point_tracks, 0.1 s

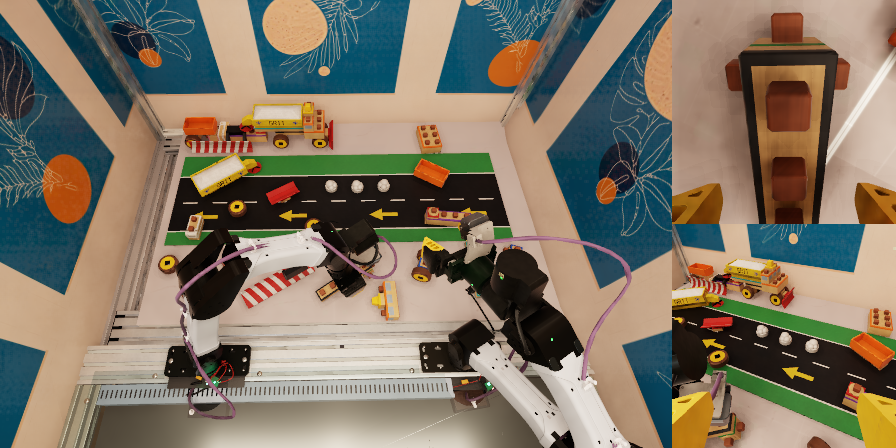R 218 22 737, -40 -63 67, 91 -36 21, 73. L 28 135 962, 18 40 90, 51 74 -43, 64. Camera 943, 0 -50 -87
0: (486.1, 279.1, 0.658)
1: (425.4, 244.0, 0.728)
2: (465.0, 226.8, 0.747)
10: (338.6, 261.9, 0.854)
11: (355.5, 289.3, 0.944)
12: (338.6, 263.3, 0.980)

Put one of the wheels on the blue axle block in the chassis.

0: (473.0, 267.6, 0.666)
1: (419.7, 243.8, 0.757)
2: (444.3, 228.2, 0.766)
10: (335.3, 257.1, 0.831)
11: (353.3, 285.6, 0.920)
12: (335.5, 258.8, 0.957)
